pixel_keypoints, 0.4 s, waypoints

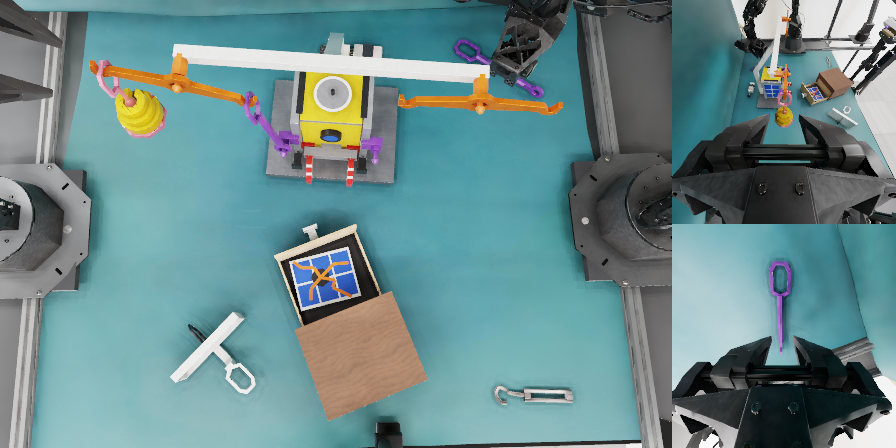R 285 -253 801, 7 25 97, 59 -79 16, 36. L -297 -161 510, 86 14 49, -4 98 -21, 49. Camera 778, 0 -20 -98

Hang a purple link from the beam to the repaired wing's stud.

R691211547659299540678257541 L099201500201311499213212501
